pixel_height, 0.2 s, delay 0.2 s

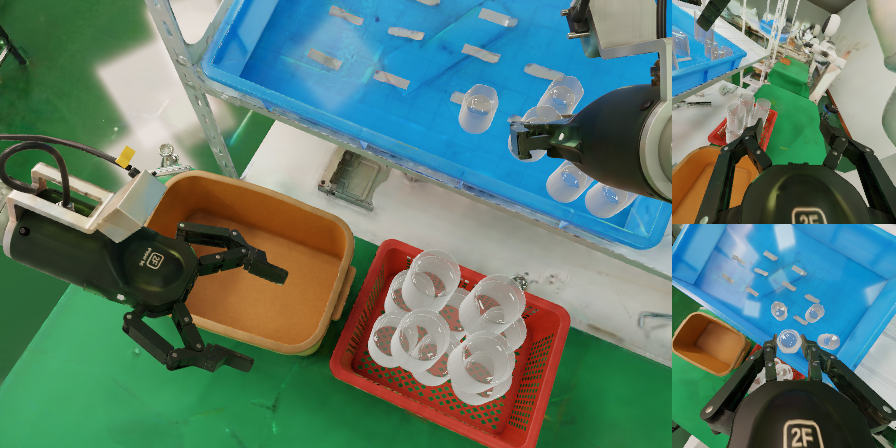R 201 478 297, -3 83 56, 99 -6 15, 40. L -60 532 119, 91 24 -33, -24 -34 -91, 95. Camera 886, 0 92 38, 100 0 0

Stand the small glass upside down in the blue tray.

R544119402500501495460 L273321353500500500501
